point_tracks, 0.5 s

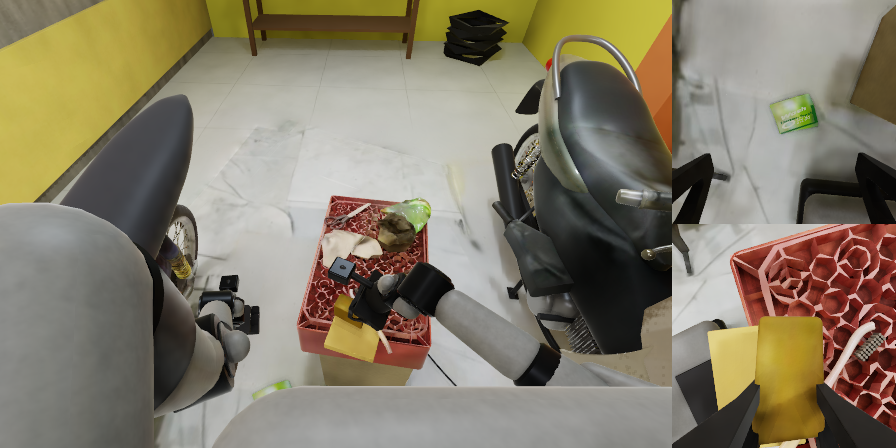R 42 182 697, -43 46 78, 44 -65 62, 29. L -259 265 867, -4 41 91, 100 -7 7, 89. Base. Camera 1333, 0 -69 -72
0: (387.1, 293.5, 0.604)
1: (351.1, 320.2, 0.682)
2: (360.4, 301.4, 0.712)
10: (224.6, 318.3, 0.757)
11: (258.0, 323.4, 0.870)
12: (215.6, 327.2, 0.863)
base: (0.000, 0.000, 0.000)

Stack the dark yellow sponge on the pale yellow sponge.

0: (383.9, 296.4, 0.605)
1: (348.6, 322.4, 0.683)
2: (357.2, 304.7, 0.712)
